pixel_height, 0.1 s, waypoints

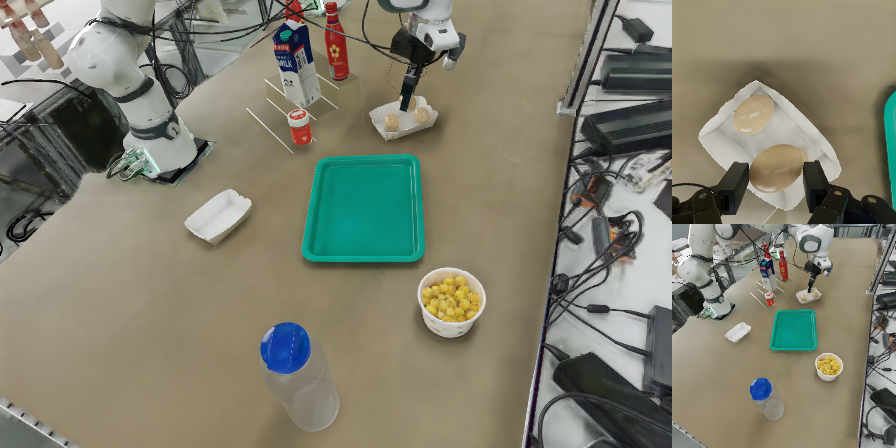R 115 636 959, -20 98 7, -35 0 -94, 50. Camera 728, -9 76 65, 99 12 0

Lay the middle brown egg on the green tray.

R404101102501500501499
